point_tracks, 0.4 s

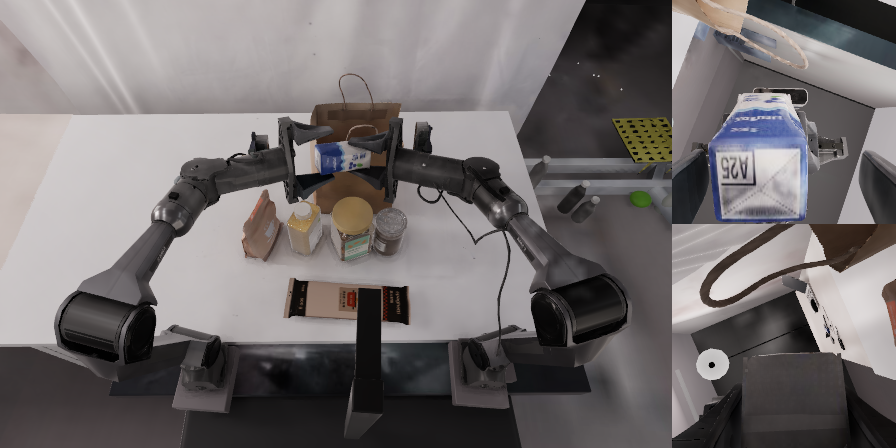R 37 -125 730, -92 -23 30, 0 79 61, 46. L -19 -123 705, 92 -26 30, -1 -78 -63, 83. Camera 900, 0 -51 -86
0: (420.6, 168.1, 0.693)
1: (356.6, 139.2, 0.710)
2: (355.5, 171.4, 0.750)
10: (259.0, 169.1, 0.669)
11: (324.2, 127.5, 0.672)
12: (326.0, 179.0, 0.737)

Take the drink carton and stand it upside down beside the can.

0: (435.1, 168.8, 0.694)
1: (370.7, 141.0, 0.711)
2: (369.3, 170.4, 0.750)
10: (222.5, 175.0, 0.652)
11: (291.0, 134.6, 0.658)
12: (292.4, 185.3, 0.727)
